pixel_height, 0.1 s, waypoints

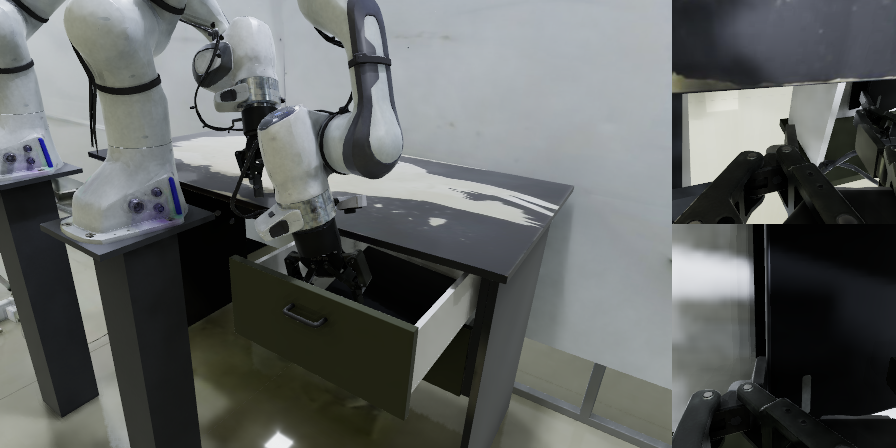R 14 441 685, 27 96 1, 88 -25 -41, 86. L -127 292 860, 13 91 -40, 83 -32 -46, 48. Camera 665, 1 39 92, 100 -3 0

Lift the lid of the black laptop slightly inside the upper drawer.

R349296251498499493501 L269191374500500500501
